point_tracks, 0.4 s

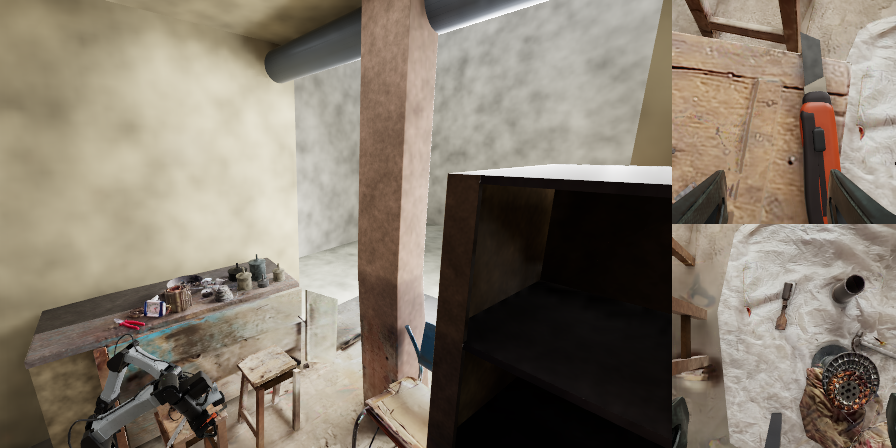R -466 732 1147, 33 80 50, 67 18 -72, 98. L -660 863 1515, 31 71 63, 79 18 -59, 50. Camera 1274, 0 -98 -22
0: (189.9, 407.5, 1.087)
1: (202.6, 414.2, 1.190)
2: (214.7, 434.9, 1.104)
10: (183.9, 393.6, 1.439)
11: (203.2, 406.6, 1.494)
12: (195.5, 399.1, 1.536)

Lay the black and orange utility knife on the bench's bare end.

10: (181.9, 404.0, 1.414)
11: (202.5, 414.1, 1.477)
12: (194.7, 407.5, 1.513)
